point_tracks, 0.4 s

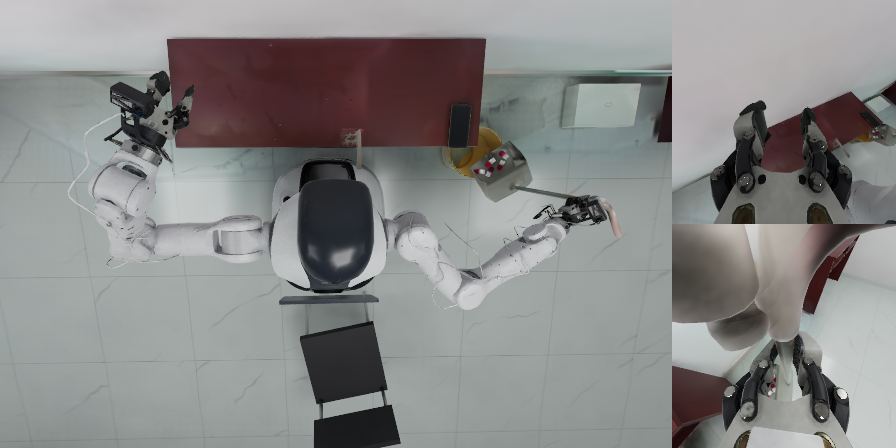R 872 -86 1281, 79 -59 18, 57 81 17, 21. L -329 -290 773, 39 -91 13, 91 41 10, 44. Camera 1512, 2 21 -98
0: (564.9, 219.7, 1.260)
1: (585.8, 194.4, 1.278)
2: (591.1, 204.0, 1.285)
10: (151.9, 135.4, 0.757)
11: (192.9, 91.5, 0.776)
12: (163.6, 77.8, 0.769)

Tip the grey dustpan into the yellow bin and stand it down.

0: (553.9, 200.0, 1.239)
1: (576.3, 177.0, 1.260)
2: (579.8, 181.8, 1.260)
10: (151.8, 135.3, 0.757)
11: (192.8, 91.6, 0.776)
12: (163.5, 77.8, 0.769)
